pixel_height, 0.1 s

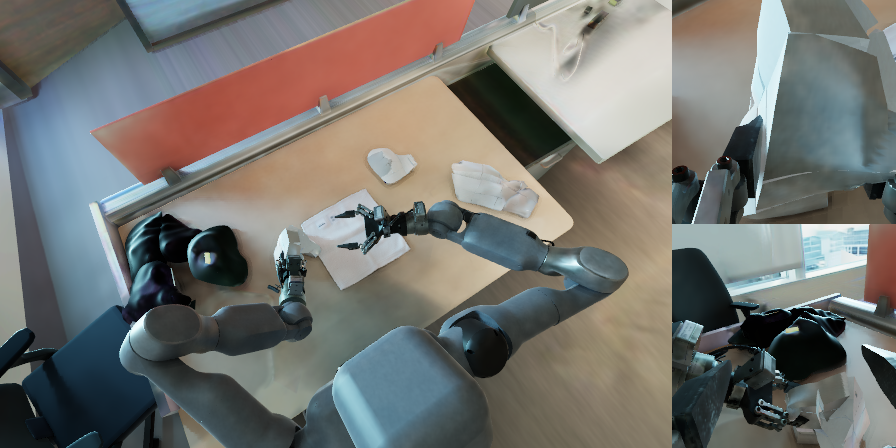R 3 858 344, -99 14 -7, -7 0 100, 88. L -156 1067 354, -15 51 84, 97 23 4, 49. Camera 1155, 0 92 39, 100 0 0

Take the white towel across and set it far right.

R337232297500500500501 L291252087500500500457
